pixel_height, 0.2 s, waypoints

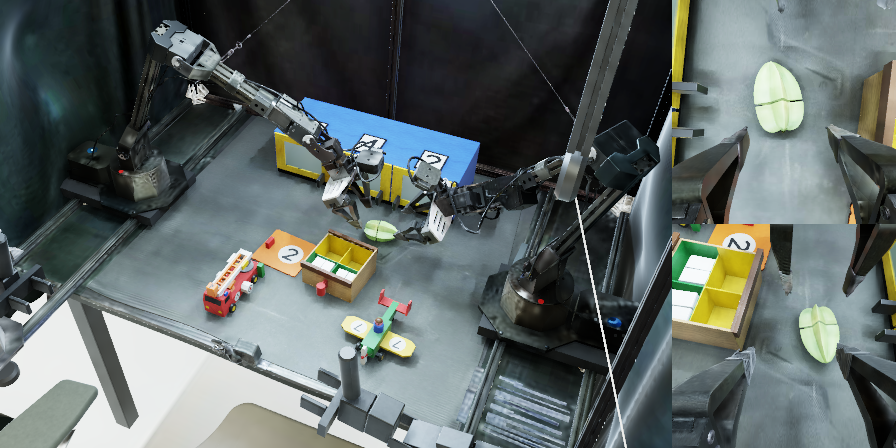R 143 975 1059, -75 59 30, 31 -8 95, 64. L 63 1010 1124, 52 83 -18, -33 0 -94, 63. Camera 1076, 0 68 73, 100 0 0

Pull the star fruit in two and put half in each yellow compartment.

R403223079496501506501 L368217060500500499501
